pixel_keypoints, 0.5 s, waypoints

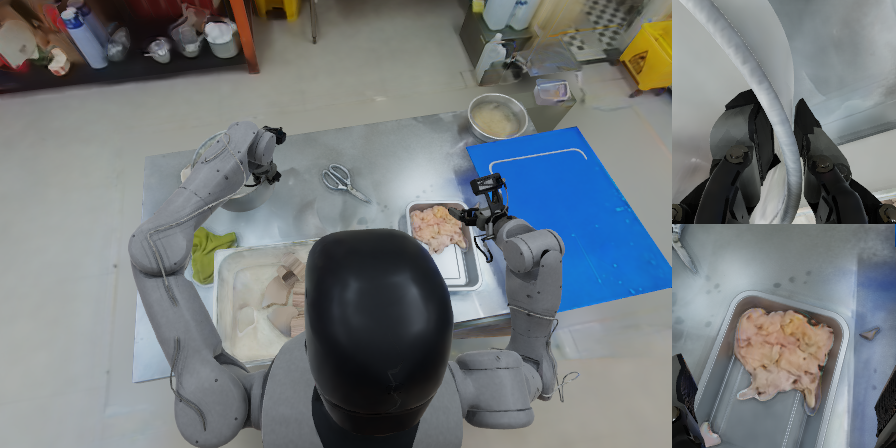R 365 -58 980, -25 -47 84, 95 -28 12, 121. L -198 -131 1068, -1 22 97, 93 35 -7, 8. Camera 1120, -1 -42 -91

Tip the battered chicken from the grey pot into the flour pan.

L433443606441463596436459595
